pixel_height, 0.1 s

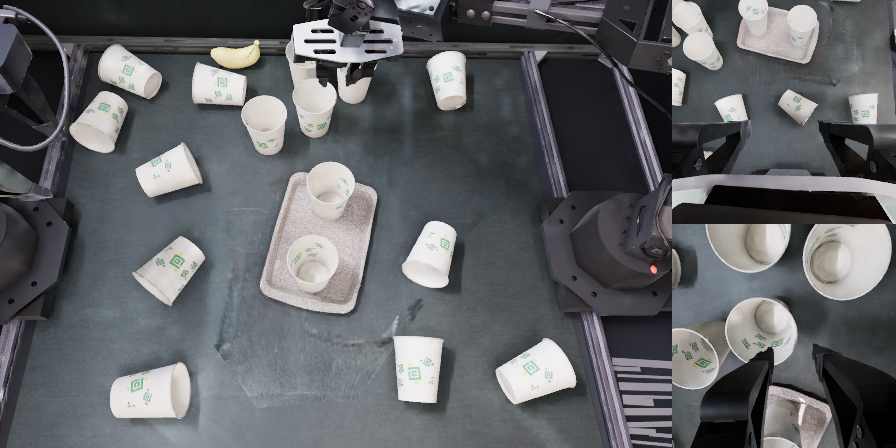R 27 586 500, -13 96 25, 99 10 13, 29. L -278 433 252, 48 88 1, 4 -1 -100, 63. Camera 711, 4 92 40, 100 -5 0

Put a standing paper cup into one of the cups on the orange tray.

R337090098500500498499
